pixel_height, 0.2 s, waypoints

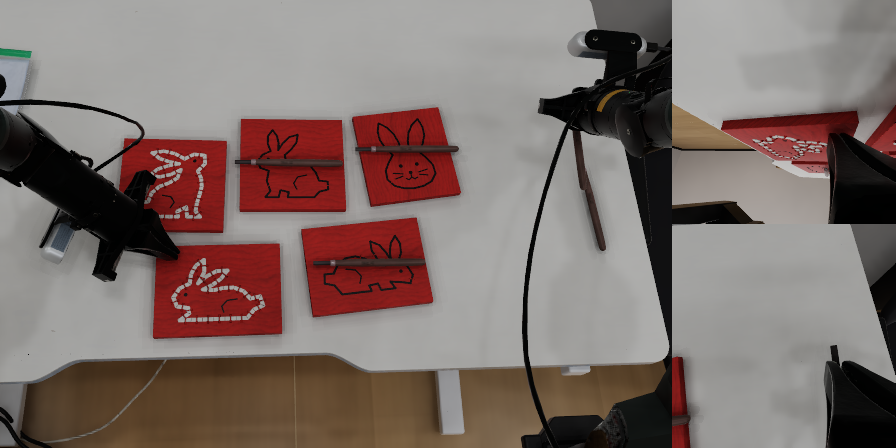R 402 764 491, 5 82 57, 100 -2 -6, 7. L -142 825 284, 61 76 -22, 23 9 97, 0. Camera 851, 8 92 37, 100 -9 0

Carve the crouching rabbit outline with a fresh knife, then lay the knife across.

R552101100493519511493 L165254021501500502500
